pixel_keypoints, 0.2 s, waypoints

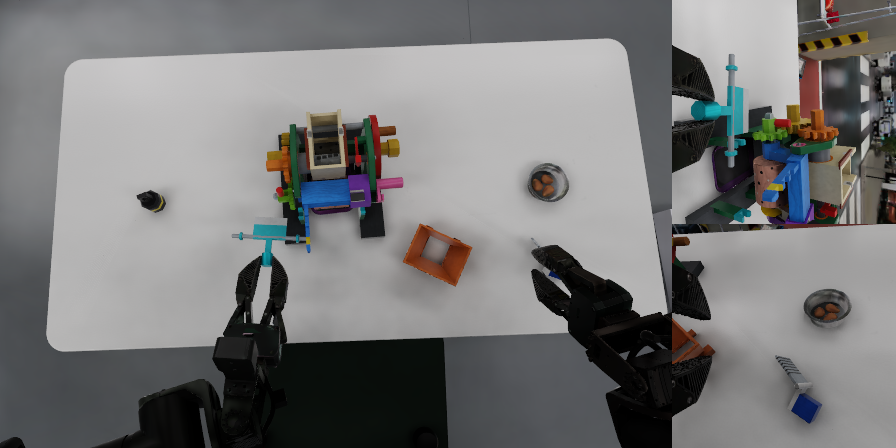R 324 64 727, -21 -42 88, 15 88 45, 35. L -115 65 744, 5 -83 56, 100 5 -2, 18. Camera 867, -1 -17 -99

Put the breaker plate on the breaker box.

R759630507710542506705589508 L439667498455563499441563499
